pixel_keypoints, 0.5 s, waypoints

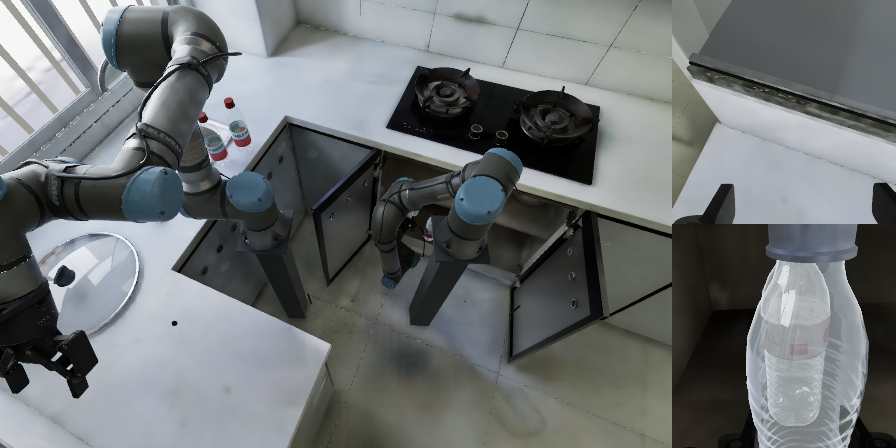R 376 -43 1889, 46 -50 74, 88 39 -28, 53. L -409 240 515, -1 92 40, -100 -4 7, 87. Camera 1723, -4 -52 -85

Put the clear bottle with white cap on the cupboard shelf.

R564507505568488502574492507 L190649500182745500254753499
